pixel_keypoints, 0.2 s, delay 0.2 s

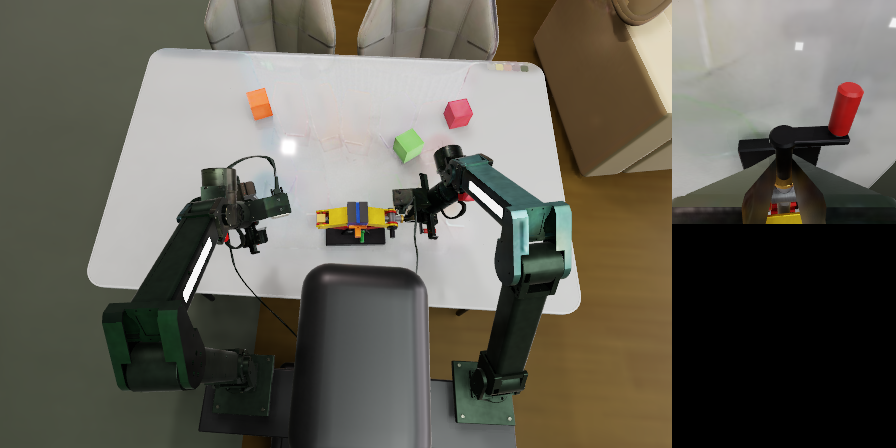R 188 -15 935, -44 39 81, 2 91 -42, 12. L -182 -22 858, 20 -4 98, -25 -97 1, 63. Camera 949, -1 -34 -94

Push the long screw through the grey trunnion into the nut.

R599459499568484497568495503 L399487500419459500428514500
